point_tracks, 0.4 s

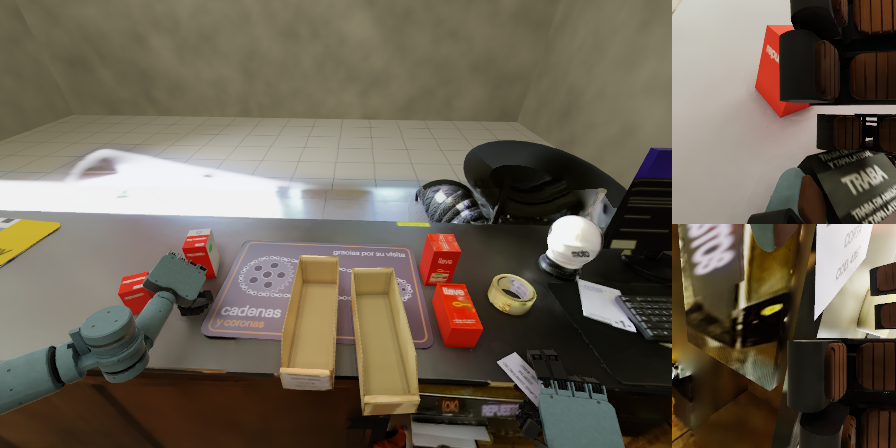R 435 348 628, 29 33 90, -43 88 -18, 72, tips -74 -65 114, -91 -146 119, -70 -162 116, -14 -81 62, 5 -92 53. L -396 187 746, -57 70 42, -33 -66 67, 22, tips -64 85 95, -86 148 115, -43 108 97, -12 83 62, 8 92 53. Base. Camera 646, 0 -81 -59
0: (560.1, 396.6, 0.520)
1: (543.8, 364.5, 0.636)
2: (530.9, 406.2, 0.620)
3: (-0.074, -0.065, 0.114)
4: (-0.091, -0.146, 0.119)
5: (-0.070, -0.162, 0.116)
6: (-0.014, -0.081, 0.062)
7: (0.005, -0.092, 0.053)
10: (199.2, 266.8, 0.696)
11: (181.8, 290.1, 0.760)
12: (181.3, 303.9, 0.732)
13: (-0.064, 0.085, 0.095)
14: (-0.086, 0.148, 0.115)
15: (-0.043, 0.108, 0.097)
16: (-0.012, 0.083, 0.062)
17: (0.008, 0.092, 0.053)
base: (0.000, 0.000, 0.000)

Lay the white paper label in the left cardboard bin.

0: (562.3, 391.2, 0.513)
1: (543.8, 363.8, 0.628)
2: (533.5, 398.6, 0.613)
3: (-0.074, -0.069, 0.112)
4: (-0.085, -0.135, 0.118)
5: (-0.065, -0.152, 0.116)
10: (199.8, 267.1, 0.695)
11: (182.5, 282.1, 0.778)
12: (181.5, 314.5, 0.711)
13: (-0.075, 0.070, 0.111)
14: (-0.088, 0.152, 0.115)
15: (-0.061, 0.156, 0.113)
16: (-0.012, 0.082, 0.061)
17: (0.008, 0.092, 0.054)
